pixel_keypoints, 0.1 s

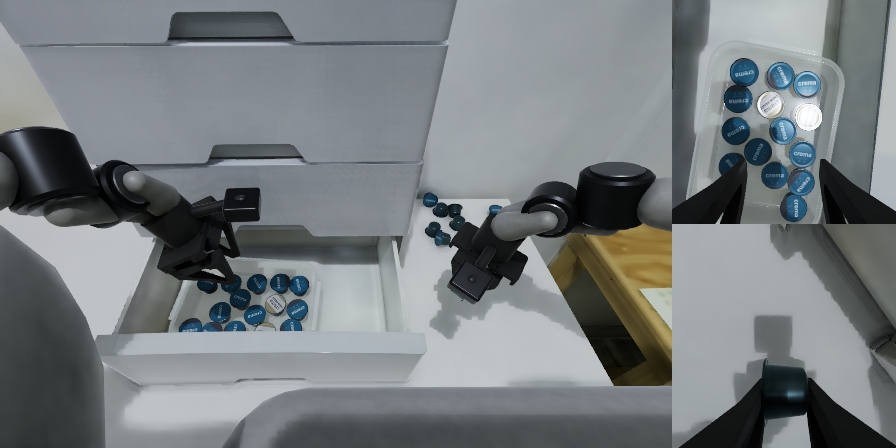R 211 101 549, -19 72 67, -77 -53 36, 25. L -156 61 489, 41 60 69, 10 72 -69, 46. Base. Camera 596, 0 -70 -72

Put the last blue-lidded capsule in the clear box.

R669516492638603492617578494 L348489486407593485411534492 B500500500
